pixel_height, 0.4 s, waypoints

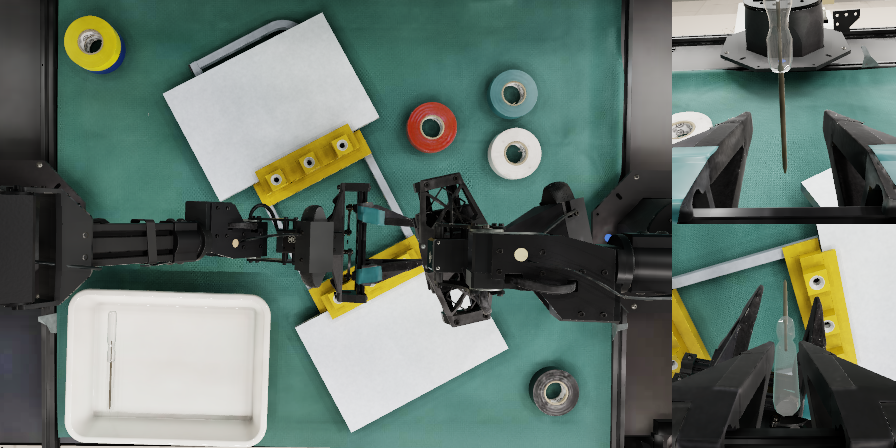R 127 667 -38, 0 100 0, 21 0 -98, 10. L 120 745 -40, 100 2 -3, -3 1 -100, 40. Camera 884, 2 100 -2, 100 -2 0

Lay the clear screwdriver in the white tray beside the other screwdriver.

R437245217500500500490 L423243153500500497501
